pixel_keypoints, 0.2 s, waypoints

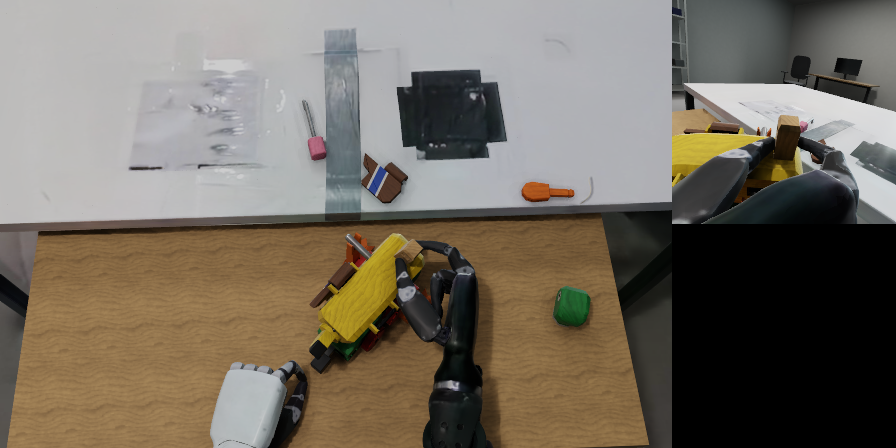R 86 37 887, -71 -64 30, 70 -70 16, 20, tips 0 105 168, 1 144 186, -13 98 116, -31 103 119, -51 105 116. L -39 202 952, 73 -20 65, -4 -97 -26, 0, tips 37 100 170, 37 122 179, 37 94 119, 53 96 115, 70 102 112. Camera 905, 0 -42 -91

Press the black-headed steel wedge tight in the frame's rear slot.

R648645500567554502579536499t500499500i500500500 L400772504475711503475732504i500500500m500500500l500500500
